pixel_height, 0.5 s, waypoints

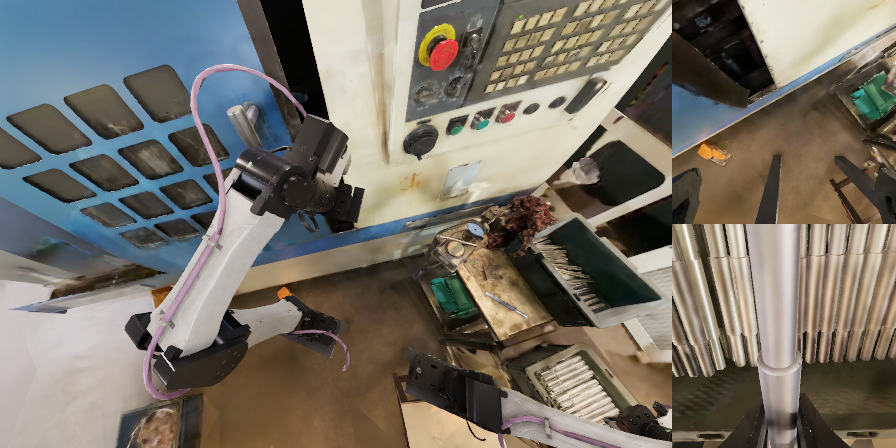R 556 805 -216, -10 99 -3, 36 1 -93, 13. L -73 418 259, 14 90 41, 95 0 -32, 90. Camera 894, -15 89 43, 99 17 0

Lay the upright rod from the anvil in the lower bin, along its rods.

R596418037499501501487
